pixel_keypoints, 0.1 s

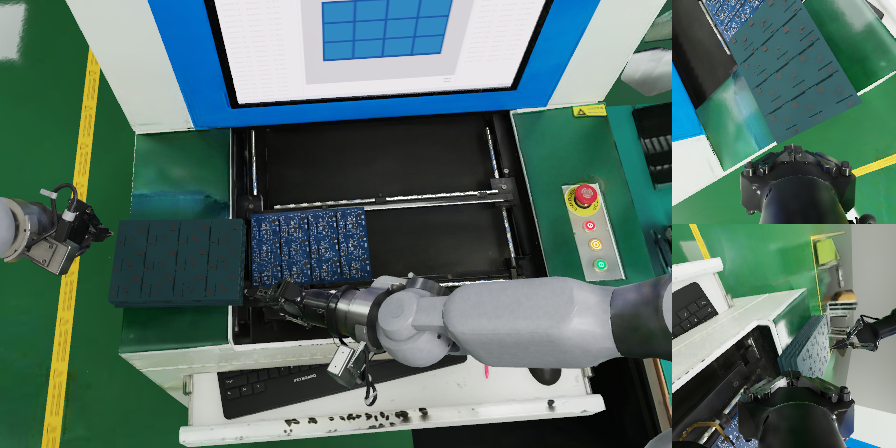R -133 105 975, -80 -9 60, -46 -54 -70, 0. L -361 14 1014, 21 5 98, -44 90 5, 0. Camera 958, 0 -42 -91

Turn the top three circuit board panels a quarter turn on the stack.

R469620498414606500405595496 L234509501277522500282505500
